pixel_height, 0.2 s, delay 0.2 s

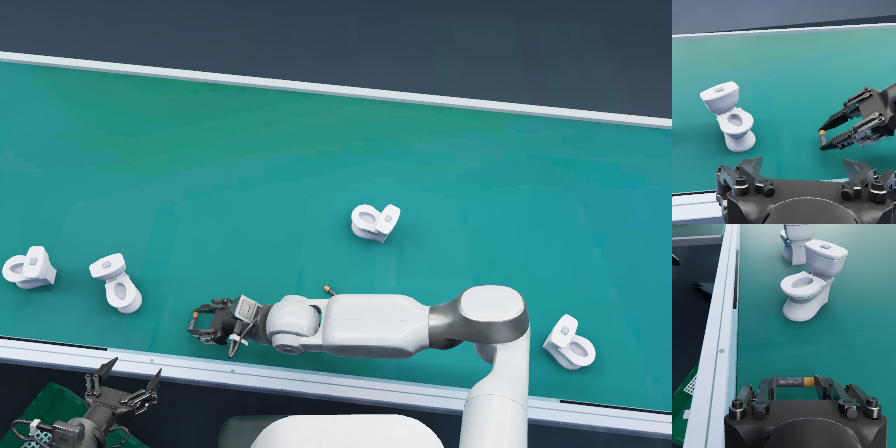R -277 1230 340, -74 65 18, 24 0 97, 44. L -353 1133 227, 19 59 78, 97 0 -24, 89. Camera 1262, 2 91 42, 100 -2 0

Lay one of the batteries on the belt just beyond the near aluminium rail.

R193321026500501501456
